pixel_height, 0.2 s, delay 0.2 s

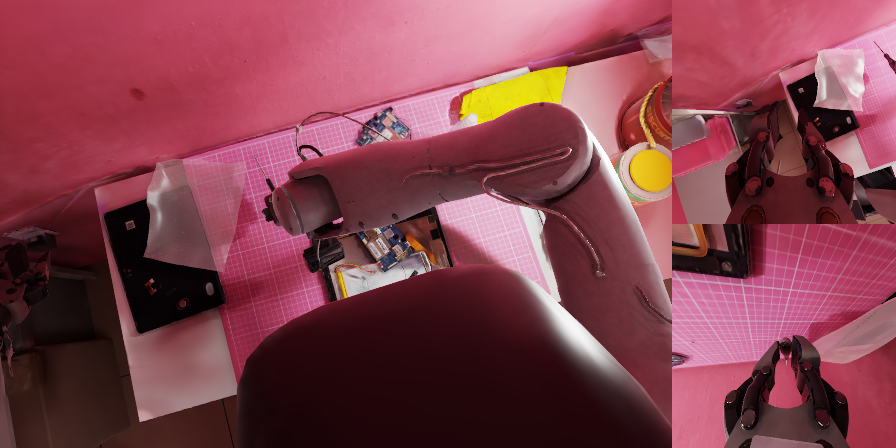R -97 971 190, -26 95 14, -87 -17 -46, 16. L -448 797 76, 5 71 70, 100 0 -7, 21. Camera 1015, 0 99 16, 100 0 0

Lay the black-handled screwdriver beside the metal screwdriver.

R295207051500499500484 L035259219500500500501
